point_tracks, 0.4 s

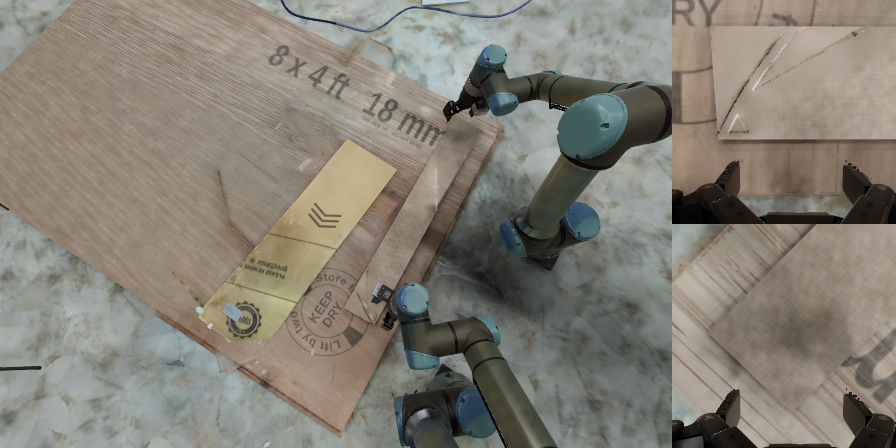R 460 -401 1339, 0 28 96, -97 23 -7, 87. L 182 267 1133, 0 28 96, 52 -82 24, 87. Camera 1212, 0 -28 -96
0: (470.4, 97.1, 1.224)
1: (472.3, 114.0, 1.343)
2: (445.2, 120.1, 1.335)
10: (400.0, 305.7, 1.018)
11: (401.4, 293.4, 1.147)
12: (385.2, 323.0, 1.120)

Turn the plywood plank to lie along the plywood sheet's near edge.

0: (472.6, 91.4, 1.202)
1: (474.3, 109.1, 1.321)
2: (446.8, 115.2, 1.314)
10: (402.9, 306.2, 0.996)
11: (404.0, 293.5, 1.124)
12: (387.4, 323.9, 1.098)
